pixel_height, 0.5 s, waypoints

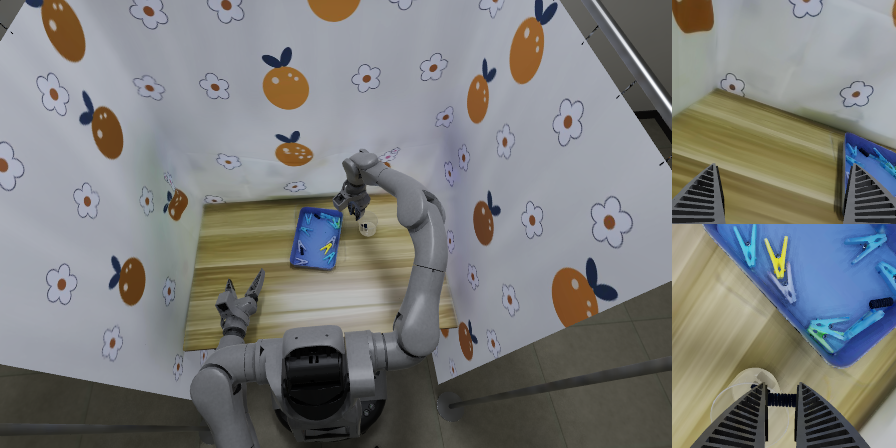R 61 1277 746, 1 100 2, -63 -1 78, 27. L -333 1232 468, -4 40 91, 94 -31 18, 119. Camera 1385, -1 88 48, 100 1 0

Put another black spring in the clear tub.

R368219083498502502496
